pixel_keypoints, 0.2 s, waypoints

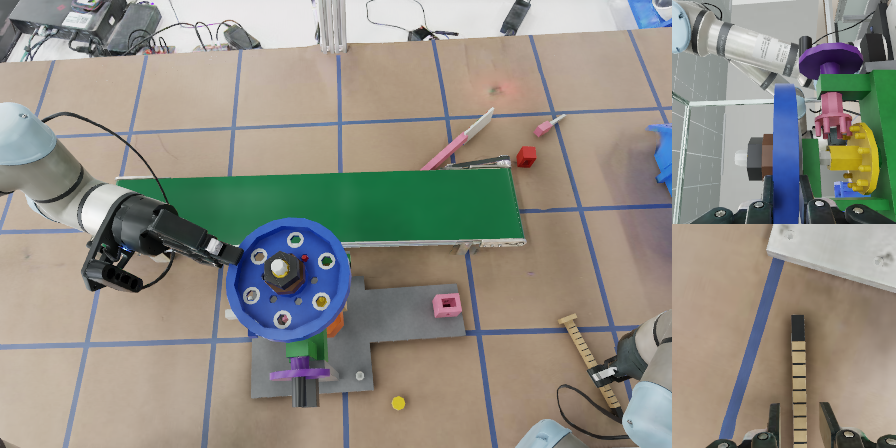R 444 244 708, 9 49 87, -94 33 -8, 30. L -127 43 544, 92 29 -28, 15 39 91, 19. Camera 807, -5 -40 -91

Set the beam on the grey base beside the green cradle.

R800706530778720526749737526 L324509500402555484397547516
